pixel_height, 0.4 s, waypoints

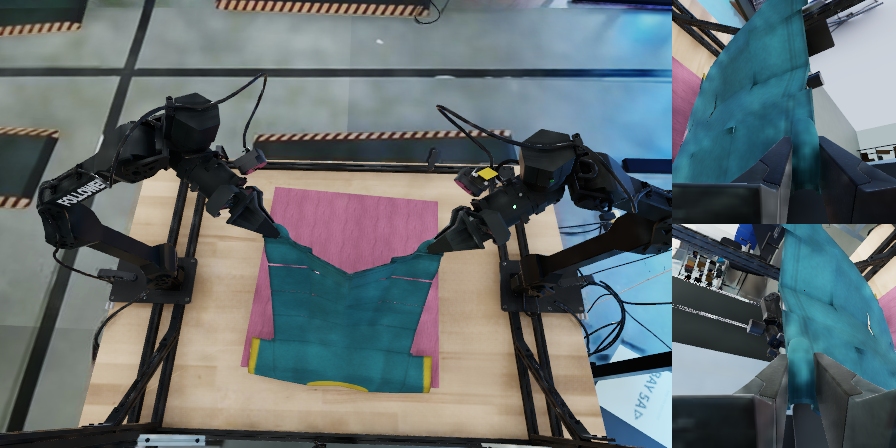R 151 560 225, -86 31 -40, 8 86 50, 12. L -94 560 251, 76 31 -57, -2 -86 -50, 12. Camera 1034, 0 90 43, 100 0 0

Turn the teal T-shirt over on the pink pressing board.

R424200382526500497488 L291188381526502498488
